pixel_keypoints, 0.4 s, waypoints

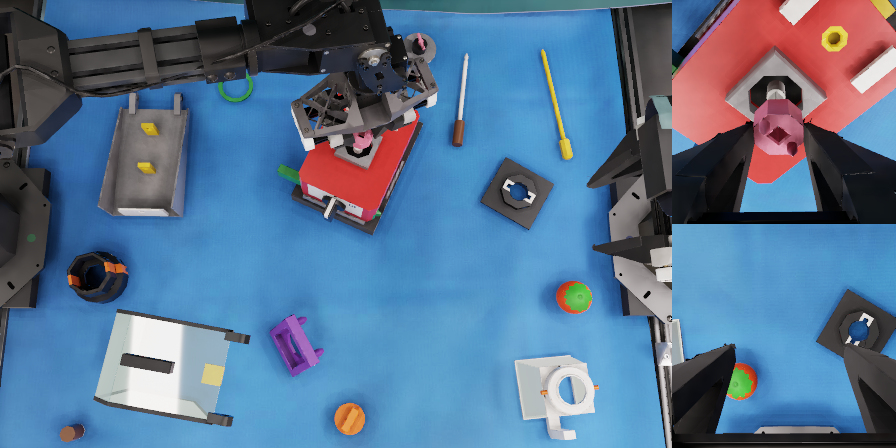R 263 -10 586, -51 19 84, 1 -97 23, 59. L 30 -107 699, 0 24 97, 94 -34 9, 25. Camera 790, 1 -22 -97

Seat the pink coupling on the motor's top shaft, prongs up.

R876441500767547499760426501 L530299513532365509517372513
